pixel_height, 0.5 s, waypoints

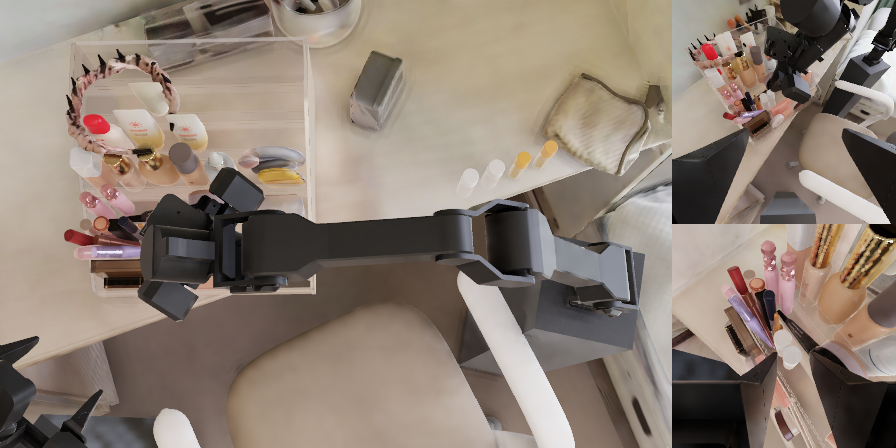R -195 1027 234, -52 78 35, 54 -2 84, 30. L -288 888 54, 47 63 61, 79 0 -61, 86. Camera 1179, 0 97 23, 100 0 0

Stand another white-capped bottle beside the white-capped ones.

R181236118499500500501 L064371290498500501500
